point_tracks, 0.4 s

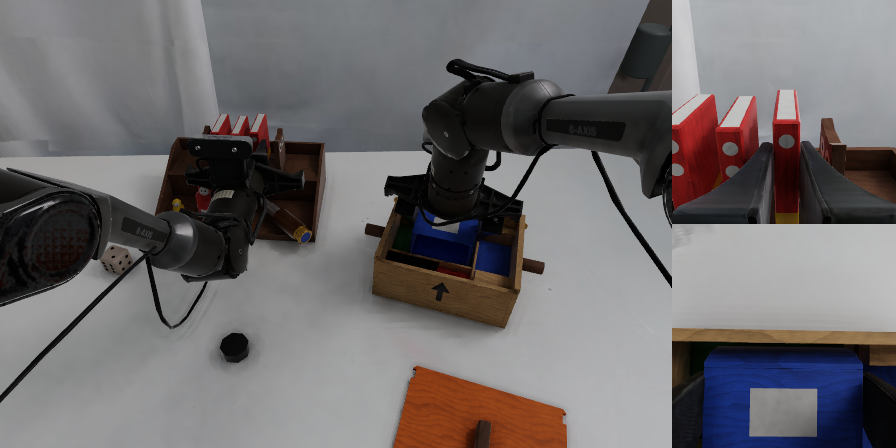R 151 -1 625, 13 46 88, 95 21 -25, 81. L -120 -112 688, 9 -67 74, 100 5 -7, 14. Camera 485, -1 -74 -67
0: (455.6, 175.0, 0.519)
1: (410.1, 215.7, 0.637)
2: (484.2, 231.4, 0.613)
10: (236.0, 199.6, 0.599)
11: (267.1, 149.6, 0.687)
12: (244.8, 148.7, 0.689)

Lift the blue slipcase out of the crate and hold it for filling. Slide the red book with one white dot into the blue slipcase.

0: (456.3, 163.8, 0.505)
1: (424.6, 211.1, 0.618)
2: (469.5, 220.2, 0.603)
10: (235.3, 191.6, 0.589)
11: (261.8, 141.3, 0.676)
12: (248.5, 140.8, 0.678)
